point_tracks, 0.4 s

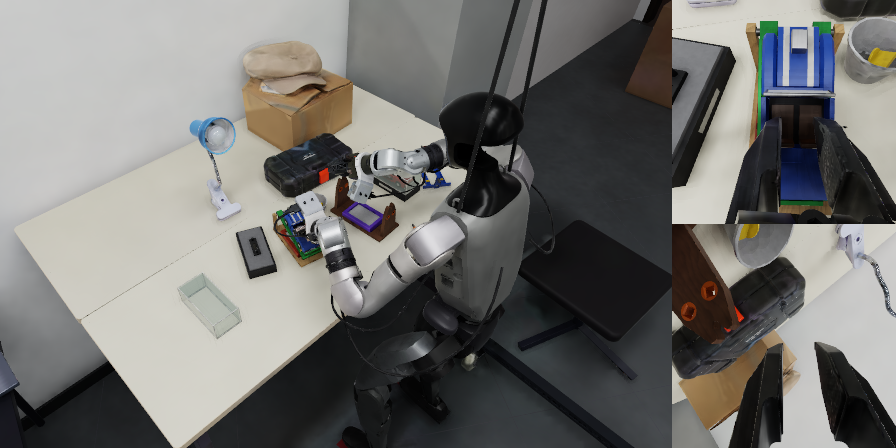R -2 -136 1293, -73 7 68, -68 -13 -72, 21. L -81 12 1260, -41 -4 91, 85 -37 37, 21. Camera 961, 0 -71 -71
0: (371.2, 164.3, 1.212)
1: (340.5, 172.7, 1.308)
2: (329.5, 169.4, 1.279)
10: (322.2, 231.2, 1.150)
11: (311.0, 225.8, 1.267)
12: (296.6, 231.9, 1.252)

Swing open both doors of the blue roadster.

0: (371.2, 164.4, 1.212)
1: (340.4, 172.7, 1.308)
2: (329.5, 169.4, 1.279)
10: (322.2, 231.6, 1.151)
11: (320.6, 222.5, 1.278)
12: (287.2, 236.6, 1.243)
